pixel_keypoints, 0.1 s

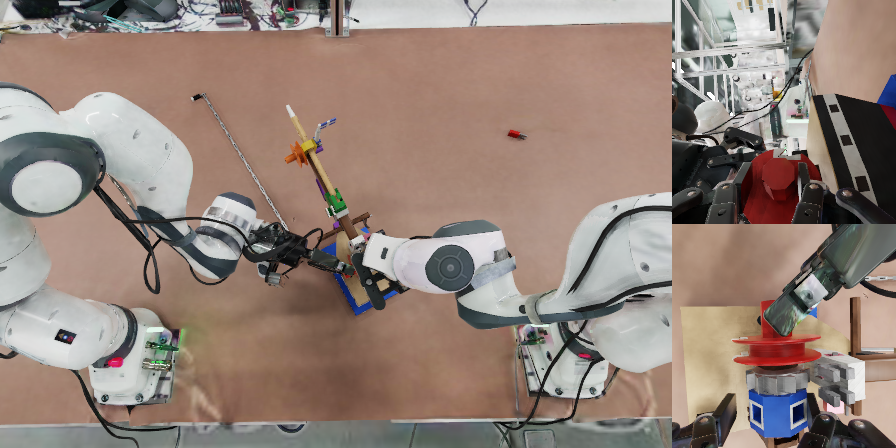R 99 82 925, -20 5 98, -44 -90 -4, 58. L 30 107 917, 94 35 -7, -2 24 97, 38. Camera 1042, -1 -34 -94

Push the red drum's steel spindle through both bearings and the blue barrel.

R567556470554571475541529473 L463541486509571498512570505
